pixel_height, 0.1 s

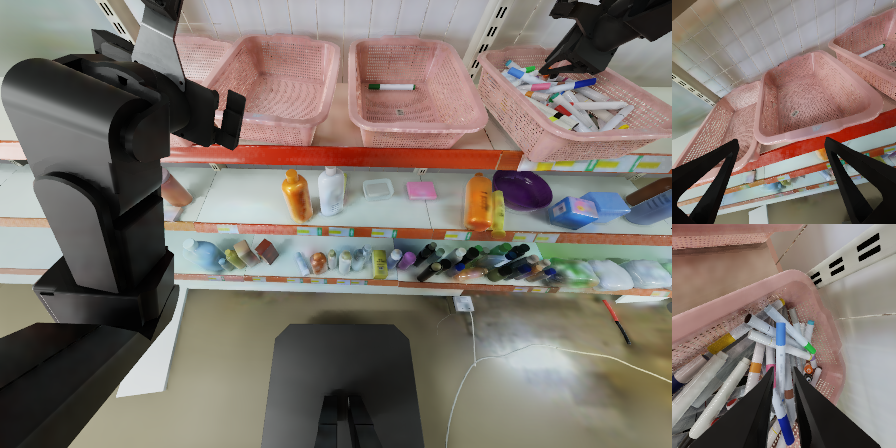R 444 220 509, -7 78 62, 44 -53 72, 21. L -188 167 312, 0 37 93, 91 39 -16, 99. Base. Camera 338, 0 87 50, 100 0 0

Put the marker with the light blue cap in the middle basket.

R549066116497499499501 B500500500
